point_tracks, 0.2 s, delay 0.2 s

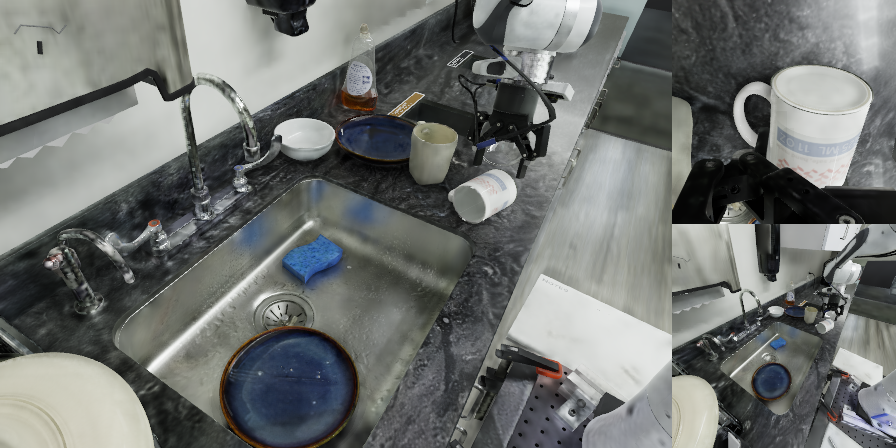R 315 -102 862, -12 92 36, 64 35 -68, 88. Camera 554, 5 -76 -65
0: (513.9, 109.1, 0.819)
1: (473.9, 164.7, 0.899)
2: (523.3, 179.6, 0.826)

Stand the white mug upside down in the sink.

0: (509.5, 131.5, 0.843)
1: (471.5, 182.8, 0.927)
2: (517.4, 200.0, 0.851)
